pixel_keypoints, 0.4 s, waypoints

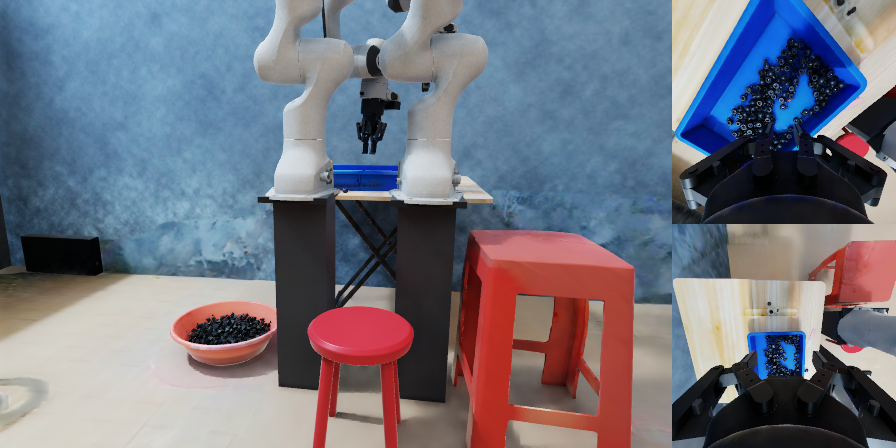R 284 -430 1380, -1 98 18, -16 17 -97, 85. L 108 -248 1430, -8 98 17, 54 19 -82, 33. Camera 712, 0 -98 -21

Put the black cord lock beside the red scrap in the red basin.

L537378519539433521530432512
